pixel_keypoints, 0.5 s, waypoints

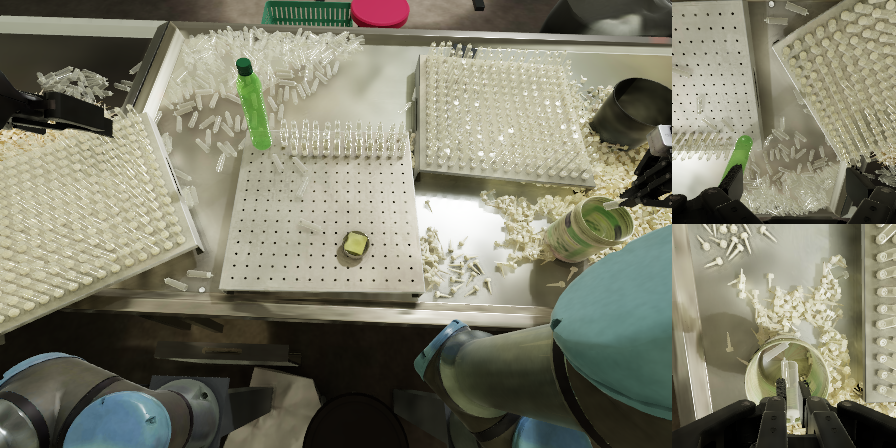R 562 -49 612, -2 43 90, 16 -89 42, 13. L -349 -129 432, 3 -5 100, -100 -3 3, 88. Camera 747, 1 -43 -90

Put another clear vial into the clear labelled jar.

R813451648765501628763488618 L145311500203356500284359500
